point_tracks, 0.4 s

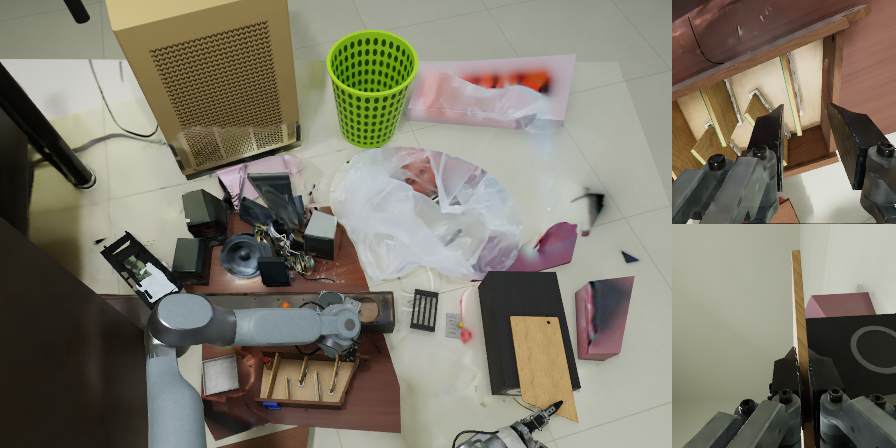R 609 490 1313, 85 -47 24, 1 48 88, 5. L 11 367 1333, 1 48 88, 92 34 -20, 28. Camera 1528, -2 -48 -88
0: (526.1, 428.7, 1.284)
1: (561.1, 402.9, 1.302)
2: (557.5, 404.3, 1.324)
10: (339.8, 345.3, 1.228)
11: (347.9, 359.9, 1.329)
12: (332.2, 353.1, 1.338)

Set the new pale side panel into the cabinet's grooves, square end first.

0: (526.3, 428.4, 1.272)
1: (560.4, 401.6, 1.294)
2: (557.5, 402.8, 1.312)
10: (339.8, 345.3, 1.228)
11: (348.0, 360.0, 1.329)
12: (332.1, 353.0, 1.338)
